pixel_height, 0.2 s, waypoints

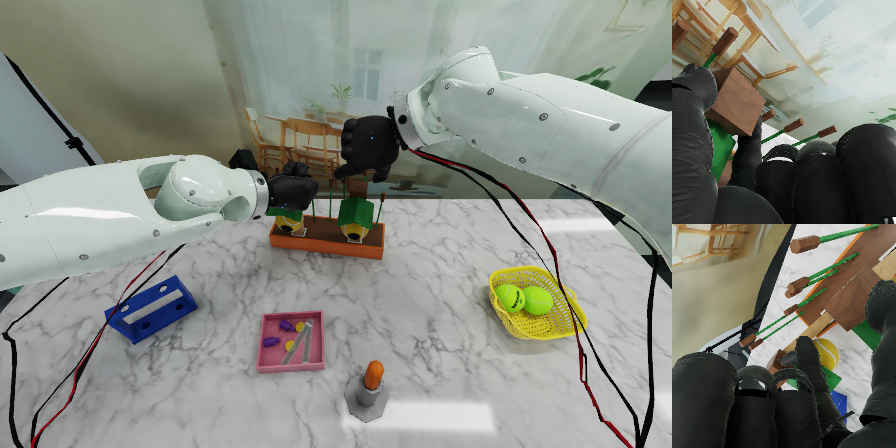R 50 347 463, 5 96 27, 99 -1 -16, 54, tips -11 -110 203, -7 -177 194, -10 -130 105, 7 -131 92, 23 -123 99. L -92 367 472, -19 28 94, 96 24 12, 34, tips -27 121 207, -33 171 192, -21 130 100, -12 126 85, 11 123 92. Camera 611, 0 74 68, 100 0 0

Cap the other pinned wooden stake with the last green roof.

R360171264500500500503t500500500i500500500 L291175244500500500466t500500500i500500500l500500500
